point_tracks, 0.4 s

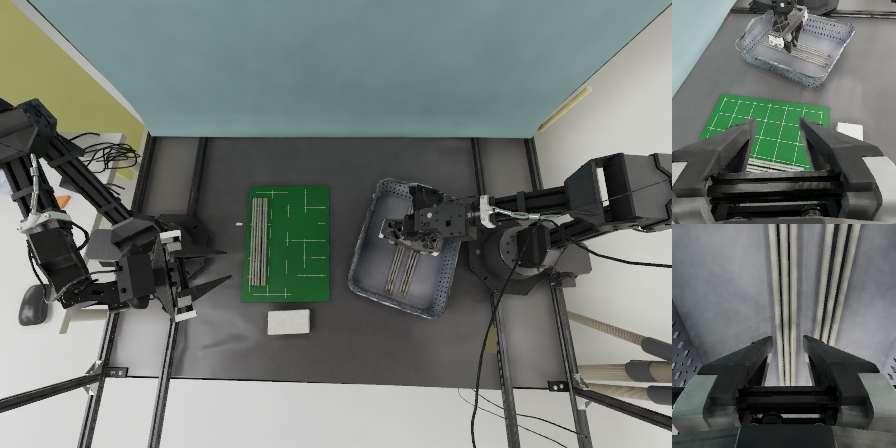R 189 55 796, 2 28 96, 94 31 -12, 29. L -213 79 539, 84 -15 52, 26 95 -14, 39. Camera 809, 0 -27 -96
0: (414.3, 233.1, 0.681)
1: (395.6, 241.0, 0.799)
2: (412.6, 246.6, 0.793)
10: (147.8, 282.2, 0.476)
11: (226.4, 281.2, 0.535)
12: (219.9, 250.5, 0.543)

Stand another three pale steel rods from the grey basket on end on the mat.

0: (413.5, 234.6, 0.691)
1: (394.8, 242.1, 0.809)
2: (411.8, 247.8, 0.803)
10: (147.8, 282.1, 0.476)
11: (226.4, 281.5, 0.535)
12: (219.8, 250.2, 0.543)
